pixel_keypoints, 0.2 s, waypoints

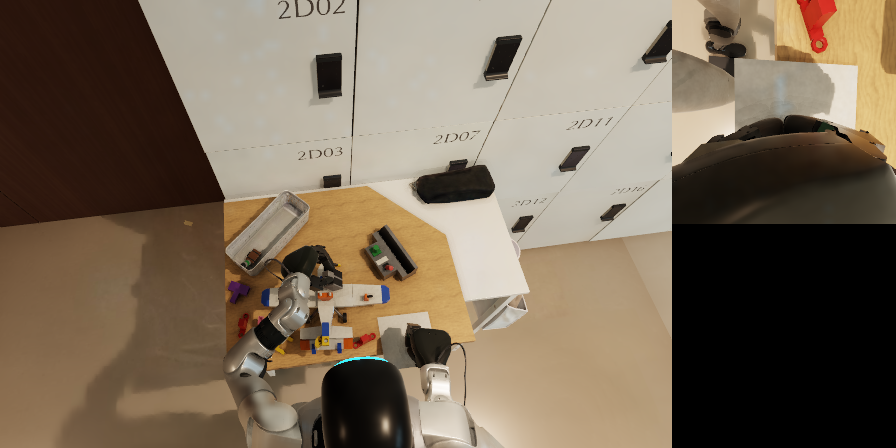R 178 294 1051, -35 31 88, -13 -95 28, 0, tips -27 81 126, -24 86 121, -56 43 54. L -15 116 1034, 63 34 69, -3 -88 47, 14, tips 6 72 129, 1 90 129, 43 42 58. Camera 1115, 0 -47 -88

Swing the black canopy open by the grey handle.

R601677500t500500500i500501500 L467551500503567495503579502t500500500i500500500
